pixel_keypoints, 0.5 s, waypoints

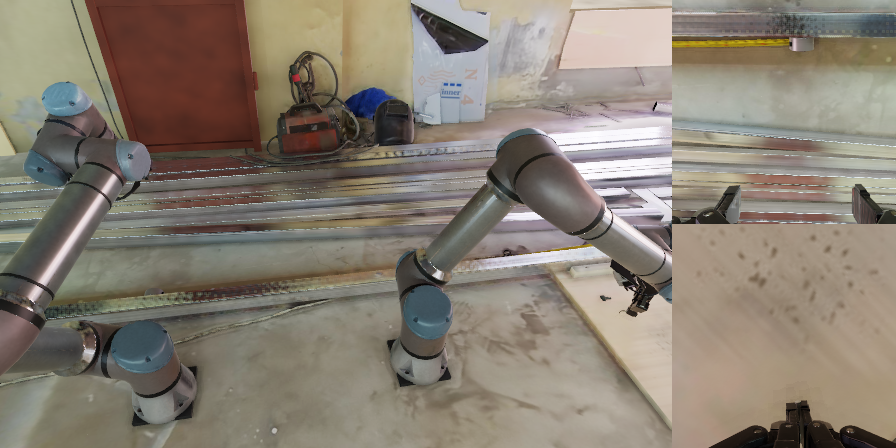R 849 250 1199, -1 78 62, -59 50 -64, 4. L -540 -120 1089, -5 39 92, -99 10 -10, 88. Camera 1003, 0 -78 -62

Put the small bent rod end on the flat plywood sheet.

R809596515790637511789642516
